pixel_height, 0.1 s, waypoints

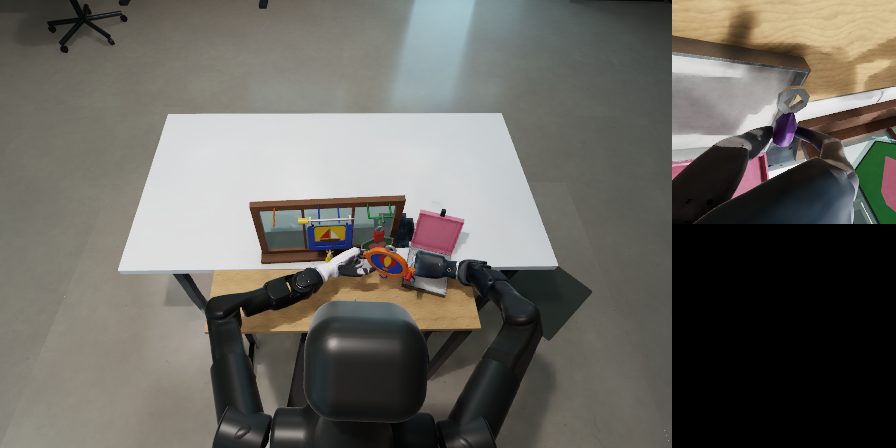R 262 1151 597, -28 83 47, -96 -28 -8, 16, tips 1 92 167, 1 132 180, -12 97 120, -32 101 120, -51 103 118. L 130 1020 537, 92 -2 -38, 38 8 92, 12, tips -13 114 154, -13 154 160, 5 116 106, 20 117 104, 41 119 104. Camera 1200, 1 83 56, 100 -1 0

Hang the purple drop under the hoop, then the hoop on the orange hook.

R416270068492510513484t500499500i500500500 L376266181500500501488t500499501i500500500m500500500
